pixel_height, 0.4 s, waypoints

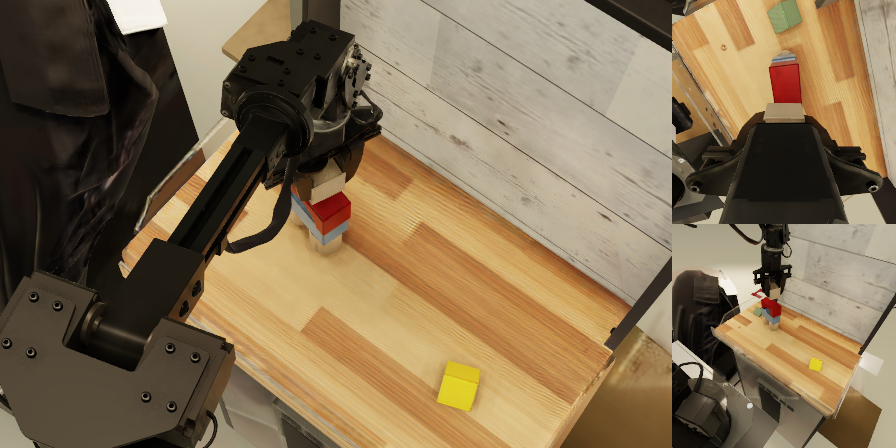R -11 713 364, -2 100 -2, 87 2 50, 29. Camera 849, 0 91 41, 100 0 0

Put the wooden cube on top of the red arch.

R318169126500491499471
